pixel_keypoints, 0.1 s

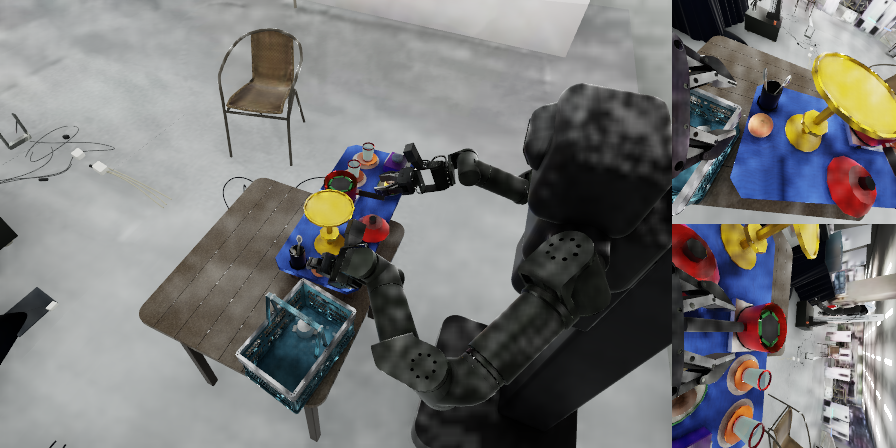R 151 -136 1385, -87 7 50, 30 -72 62, 57. L -44 127 1146, -40 13 91, 85 42 31, 57. Camera 1192, 0 -66 -75

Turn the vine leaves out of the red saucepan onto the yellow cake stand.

R574437497539452500543433496 L504567503495575501477556505
